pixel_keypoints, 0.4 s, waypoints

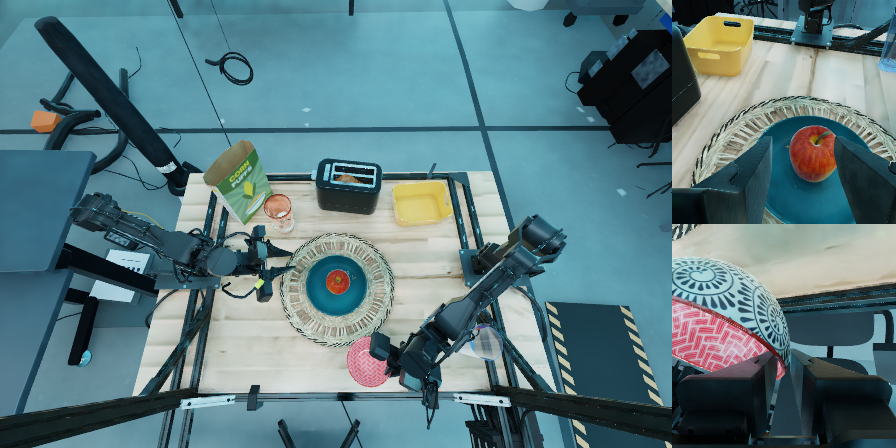R 137 379 717, -44 73 53, 87 49 6, 9. L -120 96 729, 89 1 45, 22 87 -45, 32. Camera 933, -1 -42 -91

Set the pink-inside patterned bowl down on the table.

R568676457530687483535697478 L430556464476583473475552486
